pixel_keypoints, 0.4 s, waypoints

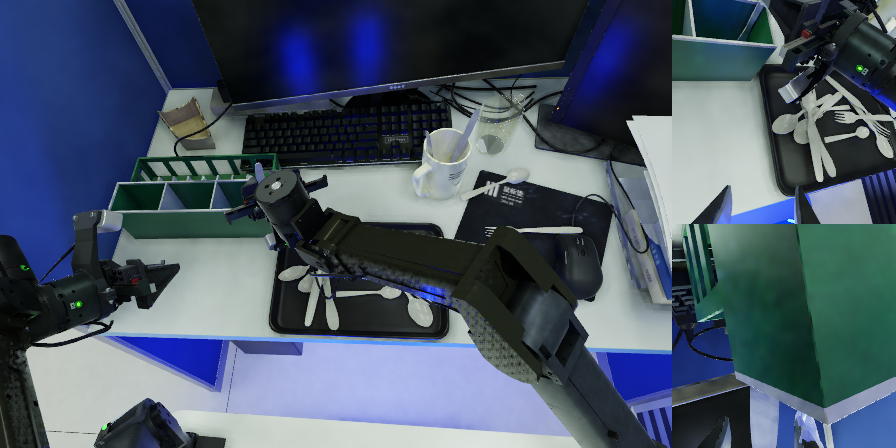R -126 -80 741, -45 -51 74, -89 35 -30, 29. L -232 63 586, 56 -23 79, 81 -6 -59, 31. Camera 723, -9 -49 -87

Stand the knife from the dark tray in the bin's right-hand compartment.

R459493410444431423418442421 L238617500340569502321569498
